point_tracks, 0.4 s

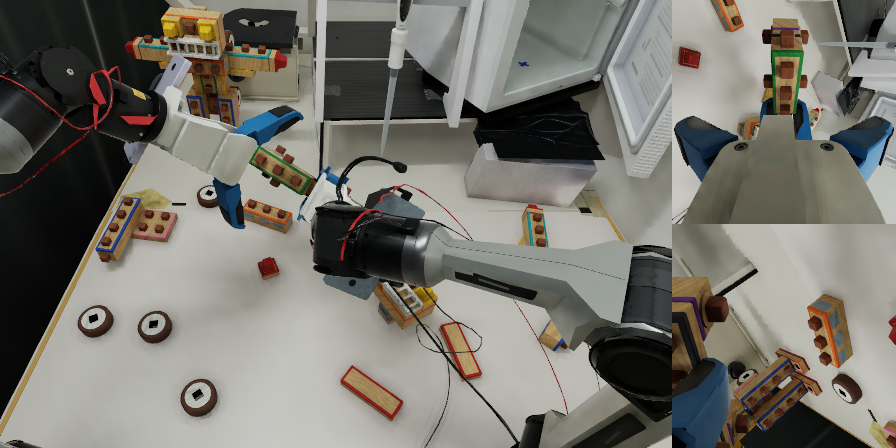R -25 -49 730, -7 -22 97, -52 84 15, 29. L -90 -74 665, 57 18 80, 49 -86 -16, 47. Camera 705, 5 -66 -75
0: (322.9, 206.7, 0.613)
1: (327.9, 179.7, 0.726)
2: (312.1, 206.1, 0.734)
10: (206.4, 145.9, 0.569)
11: (284.0, 151.6, 0.660)
12: (262.1, 192.4, 0.671)

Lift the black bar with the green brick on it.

0: (318.8, 207.5, 0.614)
1: (319.3, 186.7, 0.728)
2: (313.1, 197.7, 0.732)
10: (207.0, 145.6, 0.570)
11: (284.0, 151.9, 0.662)
12: (261.3, 192.9, 0.672)
